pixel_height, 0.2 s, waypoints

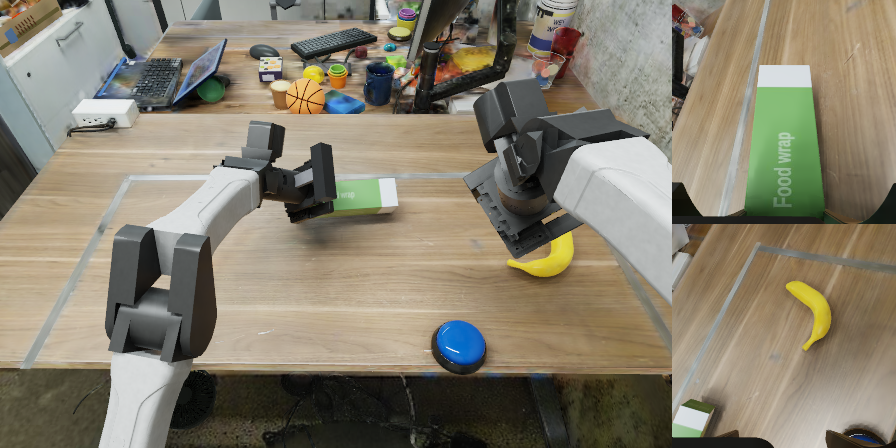R 227 439 417, 40 75 52, 43 35 -83, 74. L -35 586 618, 70 56 43, 10 53 -84, 50. Camera 649, 0 73 69, 100 0 0

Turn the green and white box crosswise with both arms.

R498221213501498501499 L323200058501505494457
